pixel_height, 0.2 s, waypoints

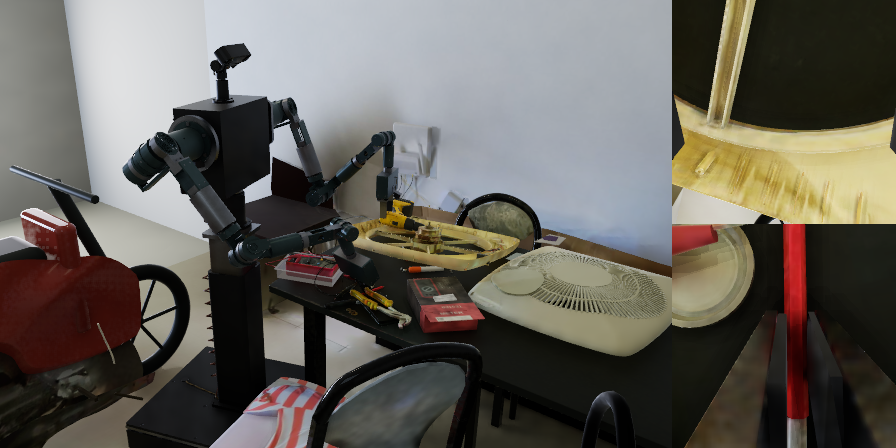R 101 881 1783, 34 90 27, 62 0 -78, 7. L 190 736 2154, -1 100 -2, -34 -2 -94, 80. Camera 897, 0 34 94, 100 0 0

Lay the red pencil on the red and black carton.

R366289017500500500493 L386211161
